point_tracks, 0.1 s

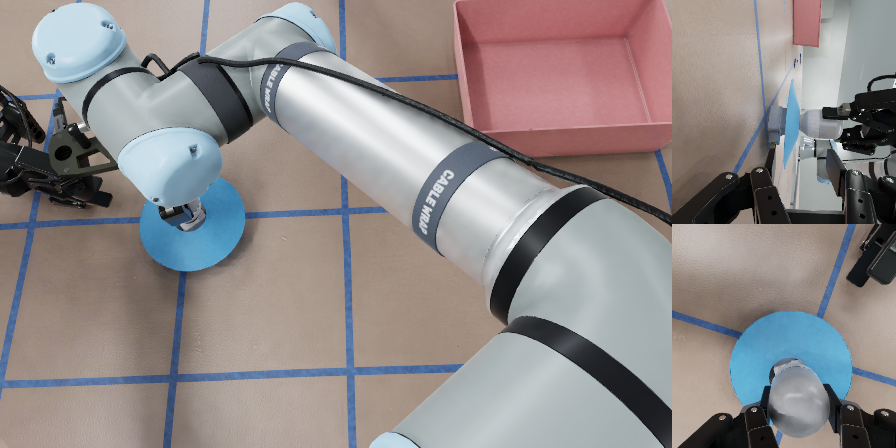R -213 -34 788, 4 40 92, -35 -86 39, 50. L -343 -47 839, 97 24 -2, 8 -38 -92, 50. Camera 798, -4 -40 -91
0: (149.7, 154.1, 0.678)
1: (185.6, 220.7, 0.774)
2: (173.3, 177.8, 0.801)
10: (19.6, 171.9, 0.841)
11: (91.7, 180.8, 0.806)
12: (106.3, 201.6, 0.871)

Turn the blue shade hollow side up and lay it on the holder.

0: (143.3, 144.4, 0.659)
1: (177.0, 200.7, 0.763)
2: (171.8, 182.5, 0.775)
10: (19.7, 172.0, 0.841)
11: (91.7, 180.9, 0.806)
12: (106.4, 201.7, 0.871)
